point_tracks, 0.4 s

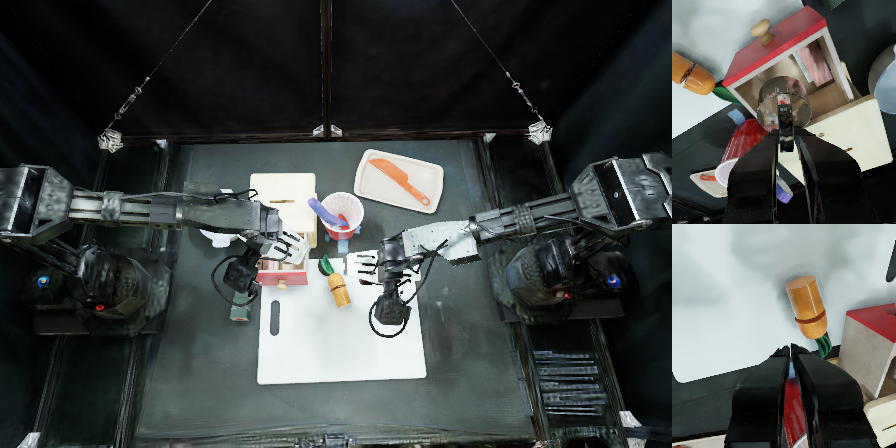R 59 118 843, -31 40 86, -95 -11 -29, 0. L -107 40 815, 7 26 96, -88 -44 18, 12. Camera 919, 1 -41 -91
0: (387.3, 261.5, 0.739)
1: (368.1, 279.6, 0.846)
2: (359.3, 278.9, 0.840)
10: (271.0, 229.2, 0.699)
11: (277.6, 239.9, 0.818)
12: (290.8, 246.7, 0.812)

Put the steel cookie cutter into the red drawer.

10: (277.4, 238.2, 0.737)
11: (285.2, 248.3, 0.855)
12: (293.2, 252.5, 0.851)
